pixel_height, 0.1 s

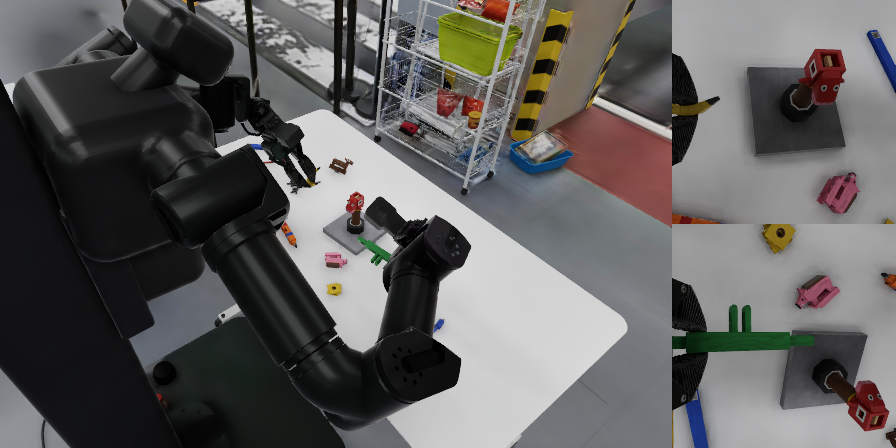R 143 820 745, -14 81 57, 64 -37 67, 16. L -60 803 1006, 49 87 -1, -68 38 -63, 7. Camera 924, 1 69 73, 100 -1 0

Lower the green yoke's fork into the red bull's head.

R377239144526498475484 L309183121500500500493
